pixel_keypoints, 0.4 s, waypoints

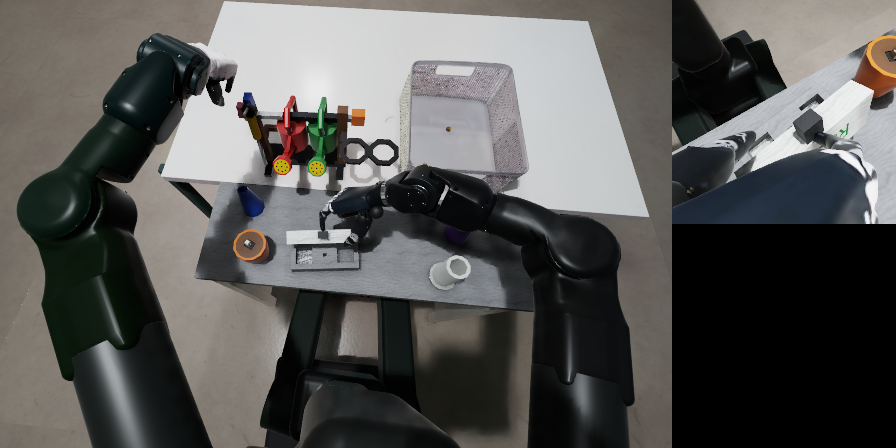R -2 25 635, -37 78 51, -80 -55 26, 53, tips -15 73 175, -17 143 183, -23 96 122, -42 99 120, -60 102 115. L -239 -272 626, -21 31 93, 20 -92 35, 31, tips -4 96 169, -6 146 179, 4 105 117, 24 109 118, 42 111 116. Camera 717, -1 -36 -93

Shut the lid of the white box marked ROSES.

R523488485515571483486539487t500500500i500500500 L380238496394294499385326496t500501500
